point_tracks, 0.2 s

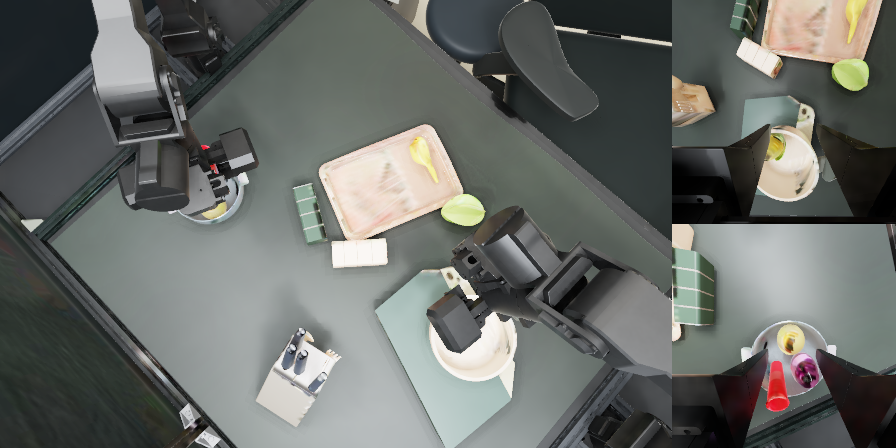R -206 -53 688, 0 38 92, -92 35 -14, 55. L 182 86 616, -26 6 96, 81 -53 25, 53. Camera 756, -1 -18 -98
0: (177.7, 148.3, 0.577)
1: (226.5, 182.0, 0.693)
2: (180.1, 198.4, 0.683)
10: (524.1, 293.9, 0.500)
11: (485.2, 271.1, 0.625)
12: (446.6, 300.7, 0.607)

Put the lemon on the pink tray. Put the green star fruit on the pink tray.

0: (177.7, 148.3, 0.577)
1: (226.8, 181.9, 0.693)
2: (179.8, 198.6, 0.683)
10: (505.9, 262.0, 0.522)
11: (482.1, 237.1, 0.644)
12: (446.5, 271.6, 0.638)
